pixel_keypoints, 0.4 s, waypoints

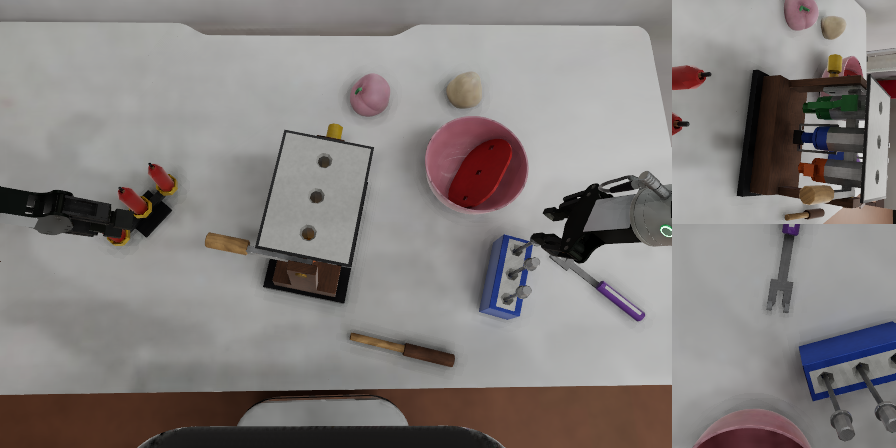R 259 3 641, -34 7 94, -48 84 -24, 30. L -239 -1 568, 83 17 54, 56 -22 -80, 39. Camera 782, 3 -27 -96

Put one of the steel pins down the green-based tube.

R784512566712498553698543555 L148468501284490504273507498
